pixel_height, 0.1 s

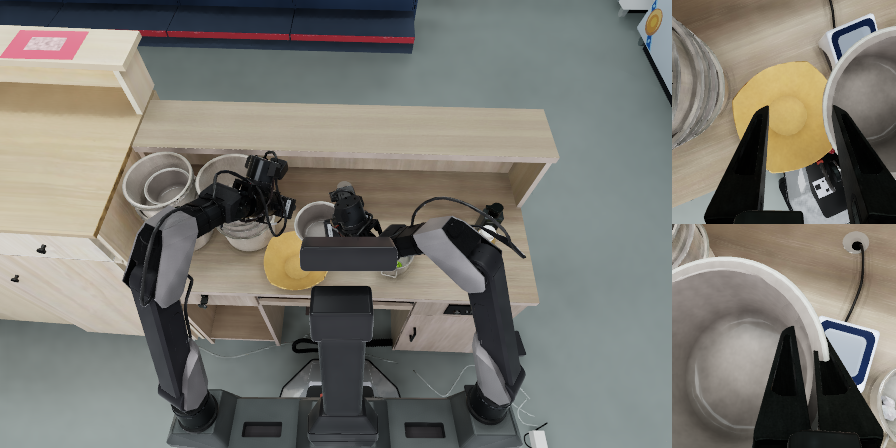R 3 869 558, -31 58 76, 94 8 32, 8. L -129 817 560, 30 80 52, 92 -9 -39, 36. Camera 1130, 0 85 52, 100 0 0

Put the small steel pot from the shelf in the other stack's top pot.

R338216261500500500492 L289205313500501501501
